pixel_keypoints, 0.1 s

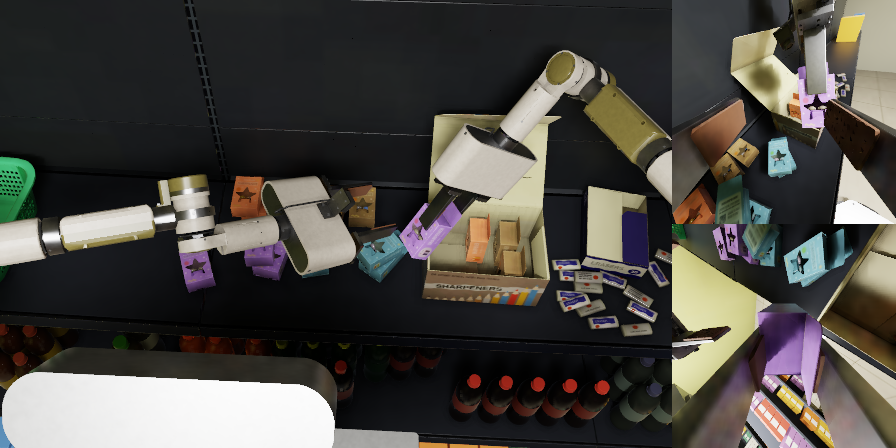R 160 -5 1054, -51 69 51, 79 14 60, 28. L 61 -22 1034, 82 -16 56, 44 80 -41, 75. Camera 1083, 0 -56 -83

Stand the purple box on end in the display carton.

R650428498602508514624513504 L475497500551513501526446499
